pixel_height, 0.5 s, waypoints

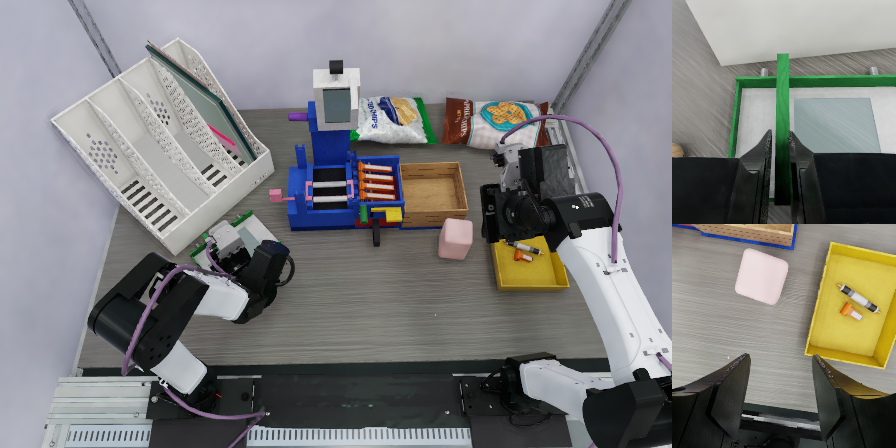R 287 752 410, -9 83 55, 99 0 17, 49. L -273 919 432, -64 30 70, 74 3 67, 10. Camera 964, -2 87 49, 100 2 0

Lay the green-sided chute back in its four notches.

R499228212500500500501 L222244105503500497490
